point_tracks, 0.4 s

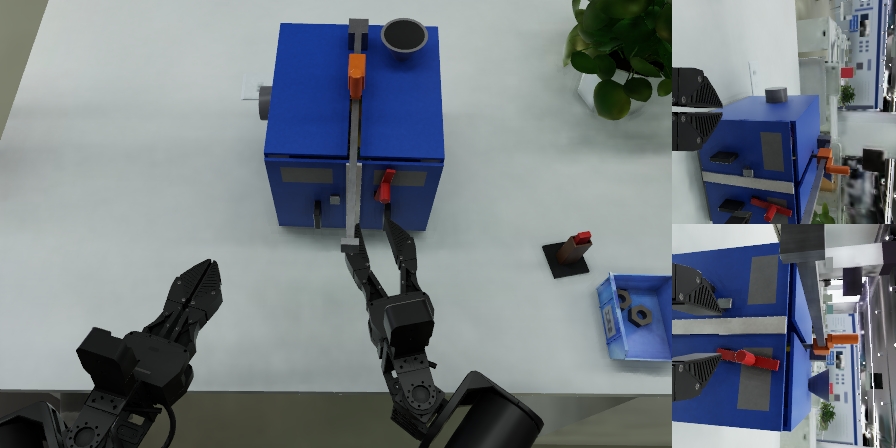R 54 12 803, -20 -79 58, 98 -18 9, 38. L -169 66 743, 30 -70 65, 95 26 -15, 4. Camera 871, -1 -46 -89
0: (395.7, 305.2, 0.734)
1: (354.1, 235.8, 0.800)
2: (393.4, 228.5, 0.806)
10: (164.3, 349.7, 0.665)
11: (217.2, 275.7, 0.741)
12: (200.8, 270.8, 0.745)

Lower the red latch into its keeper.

0: (406.8, 305.0, 0.721)
1: (366.5, 230.9, 0.783)
2: (406.8, 224.7, 0.788)
10: (164.3, 349.7, 0.665)
11: (217.0, 275.7, 0.741)
12: (201.0, 270.8, 0.745)
